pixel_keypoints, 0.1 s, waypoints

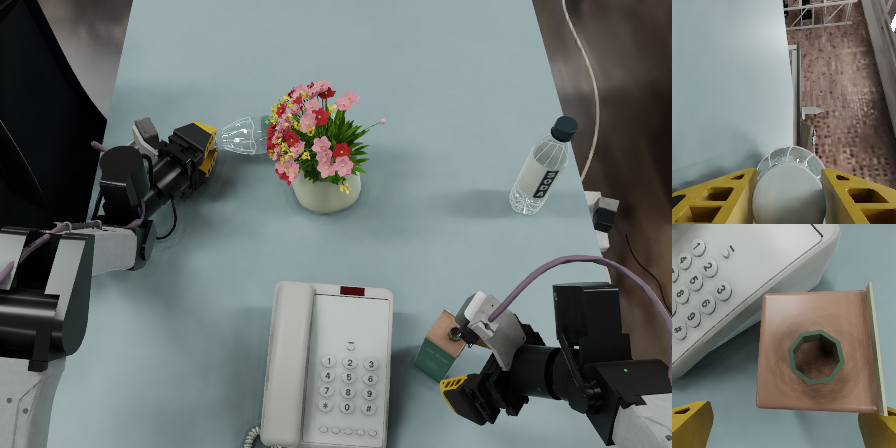R 162 174 788, -62 8 78, 57 -63 52, 73. L -205 -136 1016, 55 -65 52, 14 -54 -83, 31. Camera 854, 4 -52 -86

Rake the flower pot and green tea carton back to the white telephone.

R758703405641729417677630417 L332474463386397478386409453
